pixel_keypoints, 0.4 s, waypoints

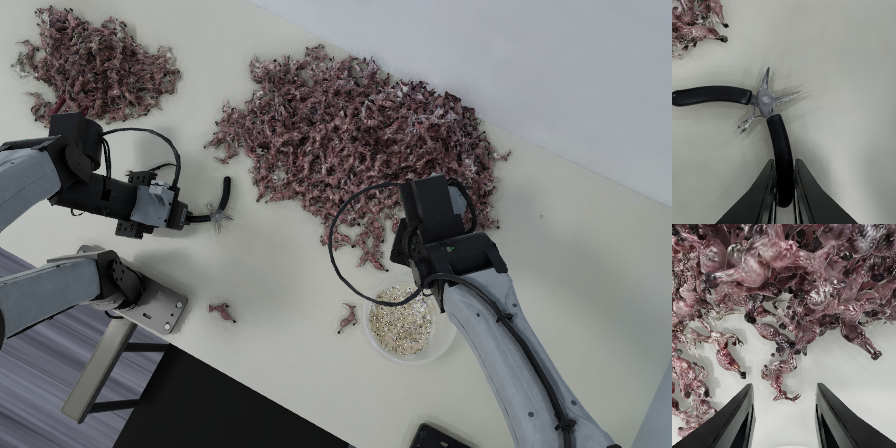R 139 30 715, 7 -6 100, 96 26 -5, 41. L -255 -12 741, 62 22 75, -17 98 -15, 14. Camera 753, 0 -15 -99

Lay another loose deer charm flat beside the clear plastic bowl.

R596538519566516516604532516 L265455471337506472343466475
